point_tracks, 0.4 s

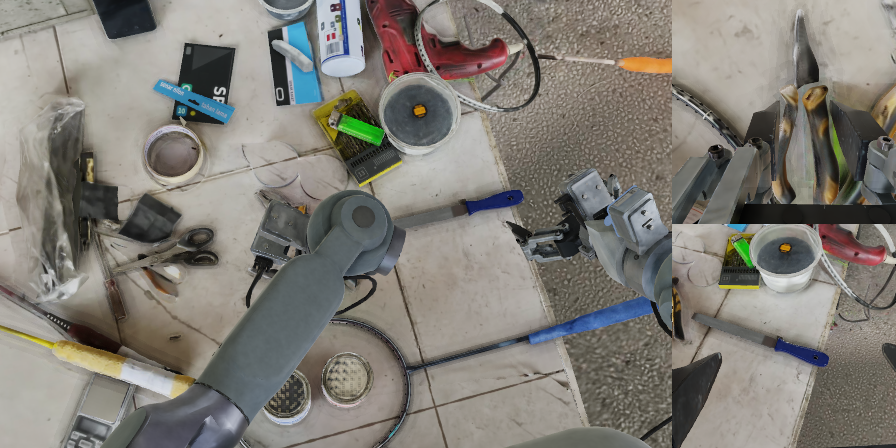R 254 -31 1301, -40 -32 86, 80 -58 16, 101. L -63 76 1438, -27 23 94, 34 -89 31, 33. Camera 1439, 0 -26 -97
0: (597.1, 231.3, 1.198)
1: (500.8, 227.5, 1.291)
2: (575.1, 172.3, 1.310)
10: (312.0, 262.3, 1.325)
11: (297.4, 261.7, 1.446)
12: (283.9, 296.3, 1.429)

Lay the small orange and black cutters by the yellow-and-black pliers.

0: (596.5, 231.4, 1.198)
1: (499.8, 227.5, 1.291)
2: (574.2, 172.0, 1.310)
10: (310.4, 261.9, 1.325)
11: (291.5, 272.1, 1.440)
12: (286.4, 285.2, 1.434)
